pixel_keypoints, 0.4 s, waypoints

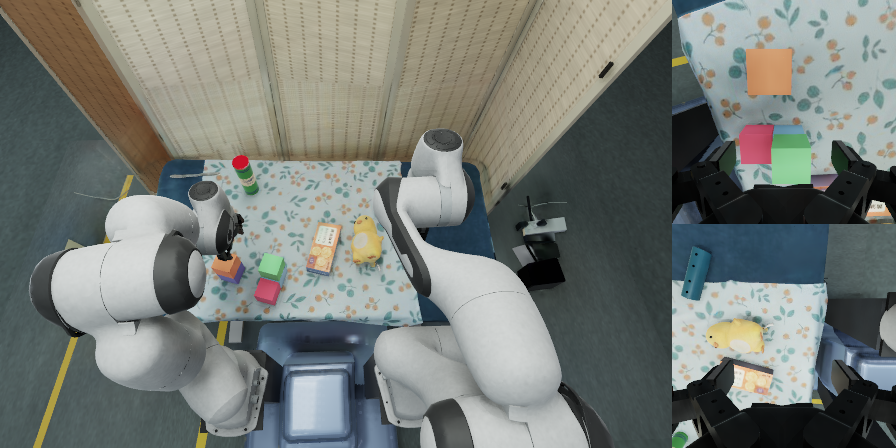R 201 -3 942, 2 47 88, 5 88 -47, 85. L -327 68 1157, -2 46 89, 26 -86 44, 85. Camera 1340, 1 -45 -89

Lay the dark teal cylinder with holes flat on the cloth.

R584410615575425600577470606 L390507498407508500393555497
